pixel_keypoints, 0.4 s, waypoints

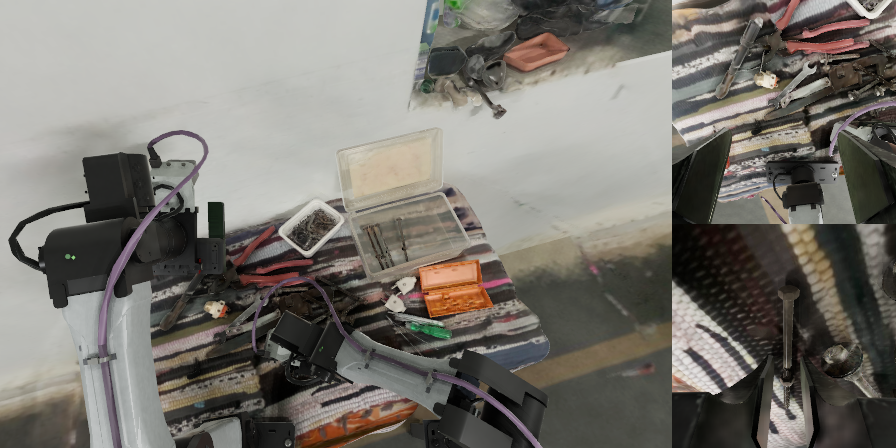R -12 296 815, -19 40 90, 18 -88 44, 22. L -227 51 611, 1 -5 100, 100 2 -1, 87. Camera 875, -1 -44 -90

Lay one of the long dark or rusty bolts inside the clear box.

R505700495493716501495702490 L322566500
